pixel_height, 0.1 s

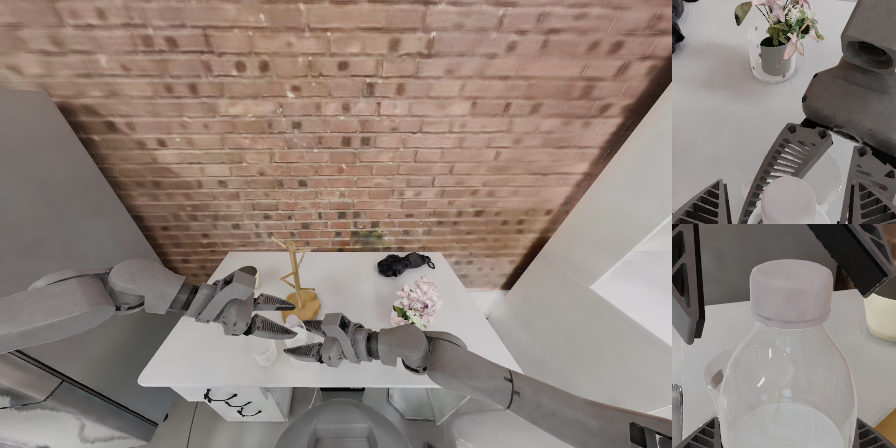R -122 591 289, -86 42 27, 30 0 95, 70. L -123 496 288, 74 65 18, 23 0 -97, 68. Base. Camera 721, 0 54 84, 100 0 0

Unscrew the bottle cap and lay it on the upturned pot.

R295338130500500500459 L291320225500500500499 B500500500
